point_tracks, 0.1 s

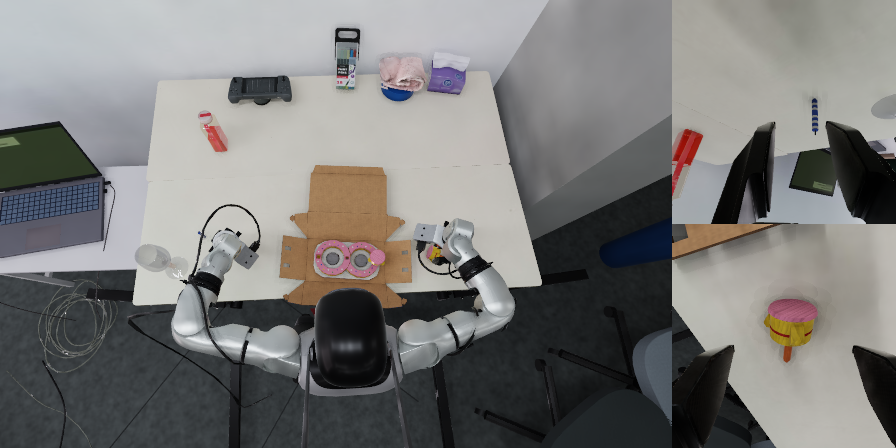R 289 70 964, -3 31 95, 32 -90 30, 74. L -312 43 949, -37 -4 93, -56 80 -19, 33. Camera 1016, 0 -31 -95
0: (454.0, 237.2, 0.850)
1: (435.1, 264.6, 0.950)
2: (442.6, 233.7, 0.978)
10: (226.6, 243.8, 0.838)
11: (217.4, 247.5, 0.944)
12: (229.3, 232.0, 0.954)

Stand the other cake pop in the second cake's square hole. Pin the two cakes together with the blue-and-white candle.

0: (454.3, 236.9, 0.850)
1: (435.0, 264.4, 0.949)
2: (442.7, 233.2, 0.978)
10: (215.8, 243.6, 0.843)
11: (203.0, 244.7, 0.943)
12: (216.0, 229.8, 0.955)
